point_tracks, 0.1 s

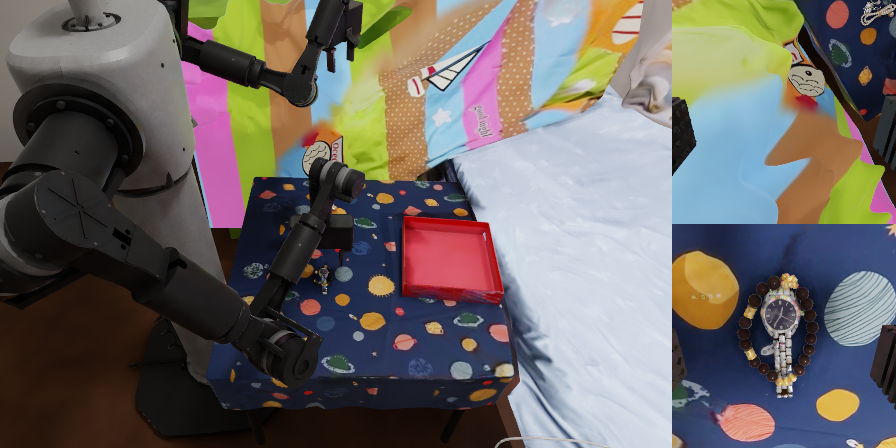R -32 92 1060, 1 70 71, 100 -1 0, 80. L 14 -456 1190, 0 70 71, -61 56 -55, 80. Camera 866, 0 -71 -70
0: (321.9, 227.1, 0.975)
1: (303.3, 260.9, 1.060)
2: (343.3, 260.4, 1.060)
10: (341.2, 16.9, 1.104)
11: (329.8, 68.1, 1.162)
12: (351.4, 55.6, 1.217)

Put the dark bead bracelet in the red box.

0: (322.3, 237.0, 0.988)
1: (303.5, 270.1, 1.071)
2: (343.1, 270.1, 1.072)
10: (341.2, 16.9, 1.104)
11: (329.8, 68.2, 1.162)
12: (351.3, 55.7, 1.218)
